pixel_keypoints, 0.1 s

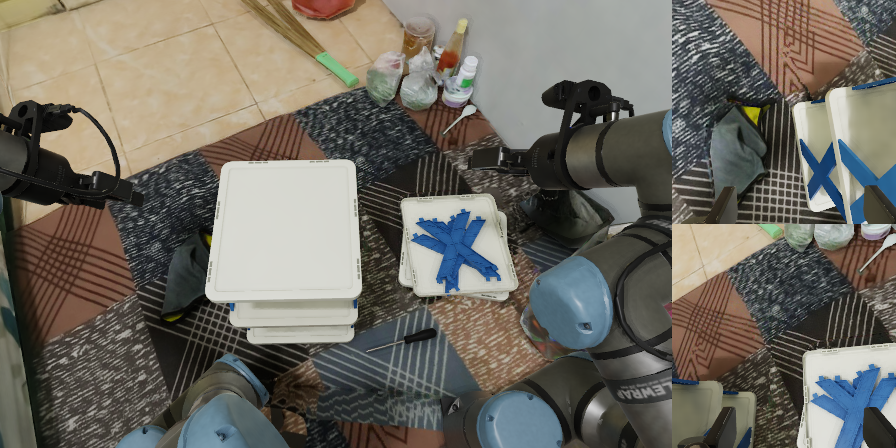R 255 -92 646, -28 -8 96, 95 9 28, 83. L -359 -36 667, 36 22 91, 93 -4 -36, 83. Camera 943, 0 -46 -89

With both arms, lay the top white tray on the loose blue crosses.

R693422521609417501652435516 L232424561322463515292471539
